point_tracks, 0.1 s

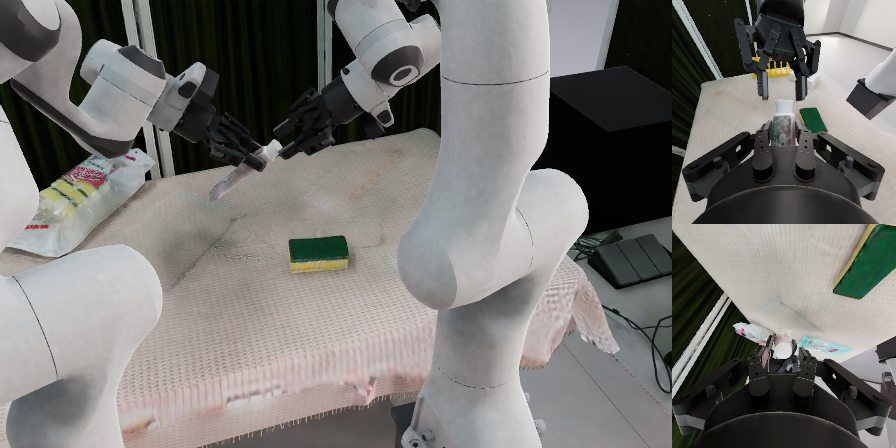R -91 -150 1329, -80 51 32, 21 73 -65, 50. L -144 -123 1349, 81 48 33, 0 57 -82, 36. Camera 836, 1 -82 -57
0: (338.7, 103.1, 1.291)
1: (282.1, 128.0, 1.352)
2: (288.6, 153.6, 1.307)
10: (199.5, 122.2, 1.309)
11: (255.5, 164.5, 1.326)
12: (258.3, 149.3, 1.372)

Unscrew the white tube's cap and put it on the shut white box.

0: (334.1, 106.8, 1.295)
1: (278.0, 132.0, 1.354)
2: (283.9, 156.3, 1.312)
10: (199.5, 122.1, 1.309)
11: (256.5, 159.5, 1.340)
12: (257.5, 153.9, 1.357)
